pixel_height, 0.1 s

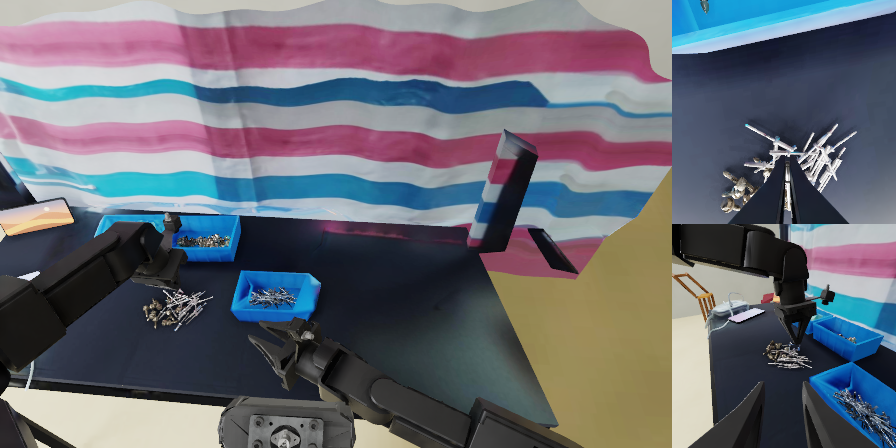R -109 744 347, -86 8 50, 50 2 86, 27. L -306 845 499, 20 98 3, 96 -19 -19, 3. Camera 883, 2 79 62, 100 -3 0

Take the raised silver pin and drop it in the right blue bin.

R253333130485502510501 L178283063513509484497
